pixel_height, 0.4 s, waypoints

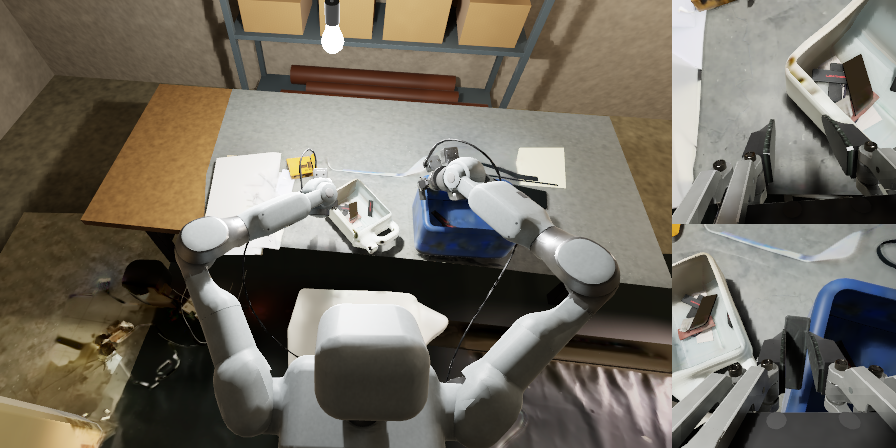R 273 995 801, -13 84 53, 98 1 21, 20. L -49 1107 795, 1 89 46, 100 0 -2, 39. Camera 1240, -1 84 55, 100 1 0

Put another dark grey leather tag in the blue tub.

R458208143476453487480 L352205131494496499501
